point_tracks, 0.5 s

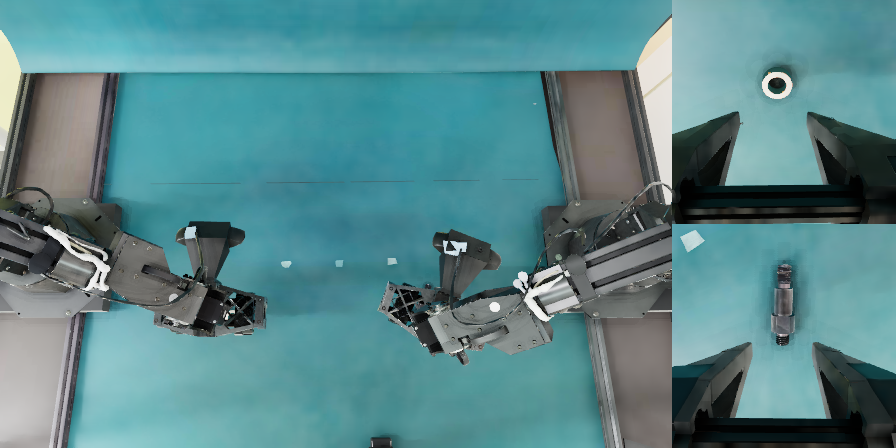R 142 139 733, 5 9 99, 93 36 -8, 41. L -178 147 729, -2 27 96, 100 2 1, 46. Camera 808, 1 -27 -96
0: (437.8, 320.3, 0.613)
1: (407.4, 304.0, 0.735)
2: (443.4, 318.4, 0.730)
10: (203.9, 310.1, 0.613)
11: (244.4, 317.1, 0.729)
12: (202.7, 316.6, 0.728)

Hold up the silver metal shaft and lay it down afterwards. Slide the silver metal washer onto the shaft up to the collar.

0: (431.8, 320.3, 0.654)
1: (404.8, 304.7, 0.777)
2: (438.6, 318.4, 0.771)
10: (214.7, 309.7, 0.655)
11: (250.8, 316.0, 0.771)
12: (211.5, 315.8, 0.770)
